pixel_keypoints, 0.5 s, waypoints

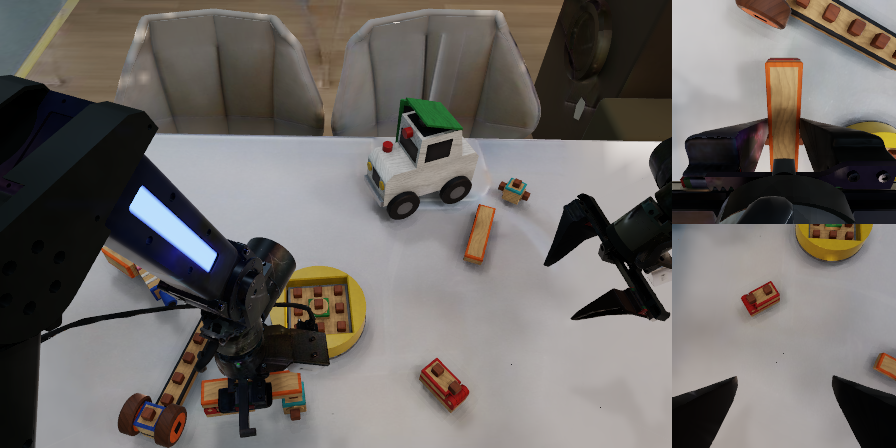R 285 78 623, -50 61 62, -14 -76 64, 77. L -112 209 644, -2 65 76, -14 -76 64, 31. Camera 702, 0 -64 -76

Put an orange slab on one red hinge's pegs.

R811507498745647497710545501 L404684517416736499416758530
